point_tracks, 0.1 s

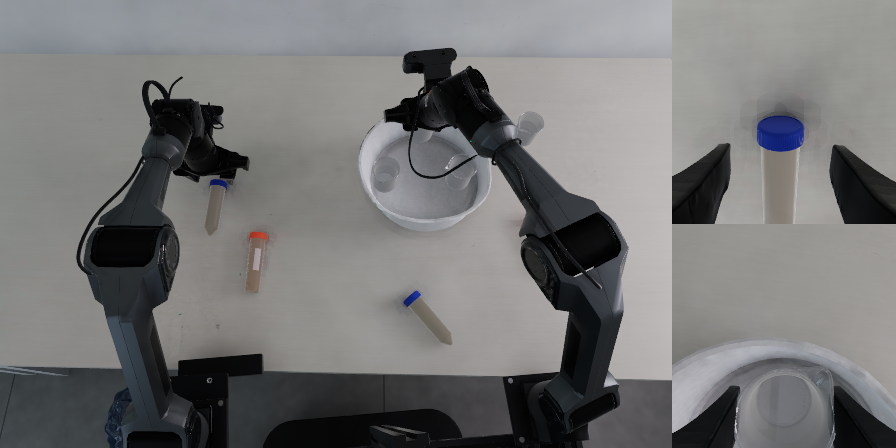R 159 -194 915, -4 -9 100, 99 -11 3, 52. L -238 -95 995, 3 32 95, 99 9 -6, 61. Camera 959, -2 -35 -94
0: (441.1, 105.9, 0.795)
1: (404.6, 117.7, 0.913)
2: (444.1, 113.5, 0.916)
10: (196.2, 146.9, 0.881)
11: (234.3, 177.0, 0.992)
12: (193.3, 173.7, 0.997)

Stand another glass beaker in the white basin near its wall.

0: (437.4, 115.1, 0.824)
1: (405.6, 125.8, 0.943)
2: (438.4, 122.4, 0.945)
10: (196.2, 146.8, 0.881)
11: (234.2, 177.0, 0.992)
12: (193.5, 173.6, 0.997)
